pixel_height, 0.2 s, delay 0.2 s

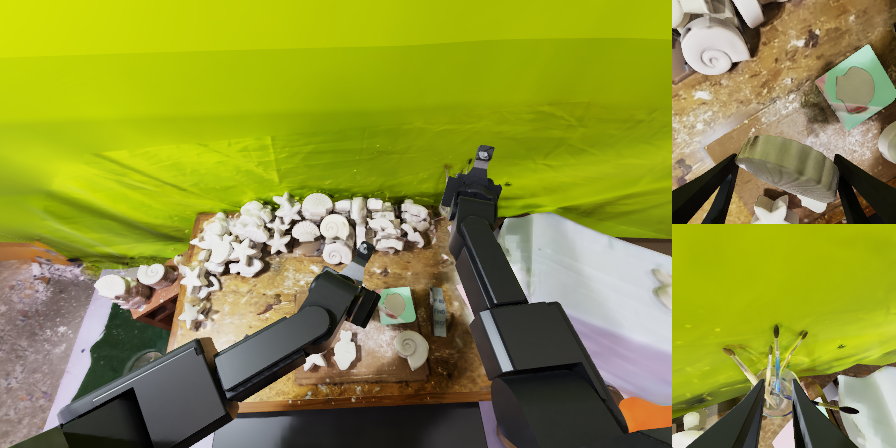R 299 542 426, 32 47 82, 94 -10 -32, 21. L 21 608 180, 16 95 27, 87 0 -49, 73. Base. Camera 727, -1 87 50, 100 1 0

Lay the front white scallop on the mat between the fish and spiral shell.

R469181185500500500499 L374334116500549499459 B500500500
